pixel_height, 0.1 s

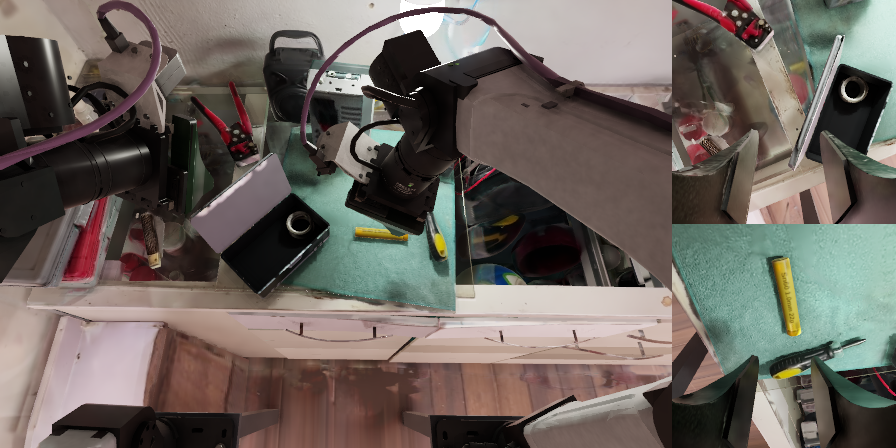R 79 472 235, -27 96 8, 29 0 96, 43. L -191 383 252, 31 66 68, 91 -1 -40, 51. Camera 567, -2 90 43, 100 2 0

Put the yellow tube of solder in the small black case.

R382214082500484502499 L160150203522495493498
